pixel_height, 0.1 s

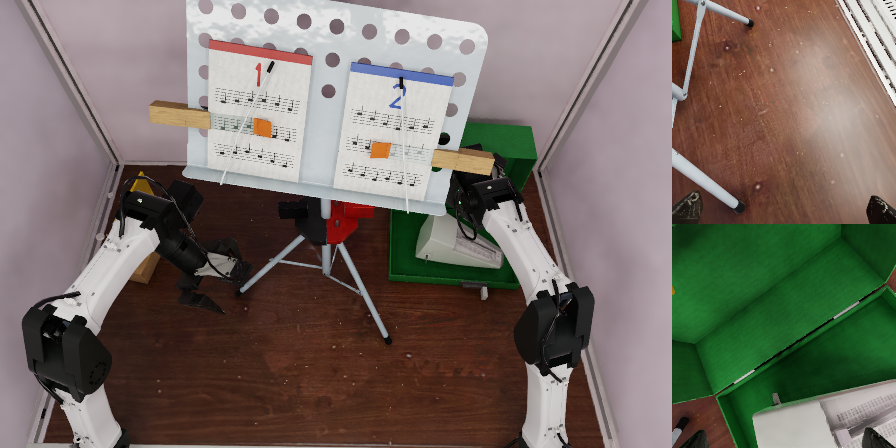R 288 934 649, 11 82 56, 79 27 -55, 86. L -193 907 418, 60 76 -23, -35 -1 -94, 94. Camera 1113, 1 85 53, 100 -1 0

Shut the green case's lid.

R459163251530472472499 L230289206500500500501
